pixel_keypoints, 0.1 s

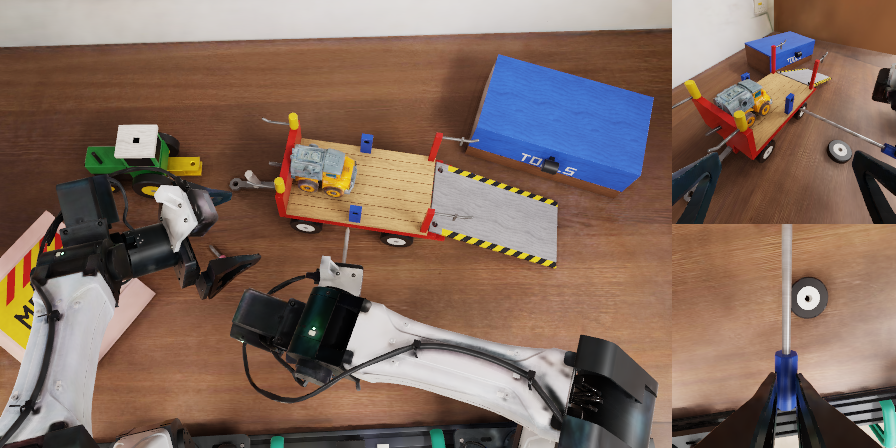R -3 157 762, 4 17 98, 99 11 -6, 15. L -131 5 740, 85 -23 47, 43 82 -38, 98. Camera 898, 0 -36 -93

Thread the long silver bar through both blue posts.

R494675496490666497504669498 L315532491423567488395444484
